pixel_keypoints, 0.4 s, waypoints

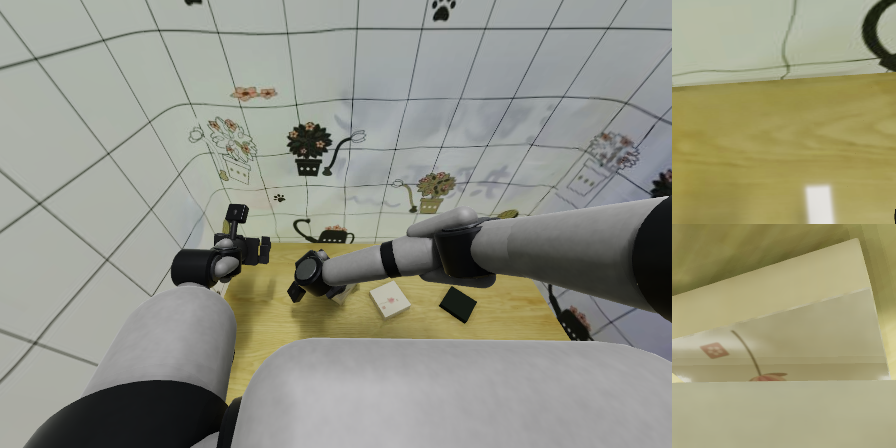R -7 164 703, 35 47 81, -55 -60 58, 84. L -227 56 647, 8 -7 99, 99 7 -8, 89. Base. Camera 687, 0 -69 -72

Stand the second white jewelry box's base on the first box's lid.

R480569518505605521488571511 L394543500437533500398528500 B500500500
